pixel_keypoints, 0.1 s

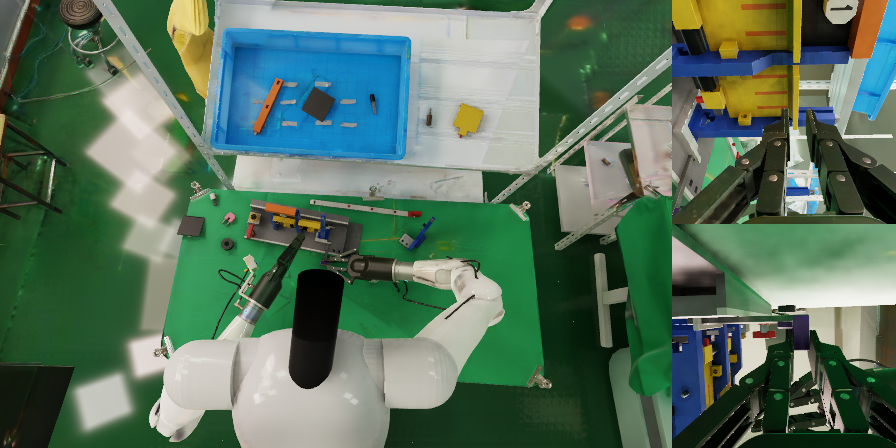R -35 130 1318, -92 -4 39, -18 93 -32, 12. L -110 43 1247, 51 -82 27, 1 -31 -95, 13. Camera 1347, 1 -30 -95

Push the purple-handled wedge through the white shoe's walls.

R524562501490554500490562503 L444569500465517496465524504
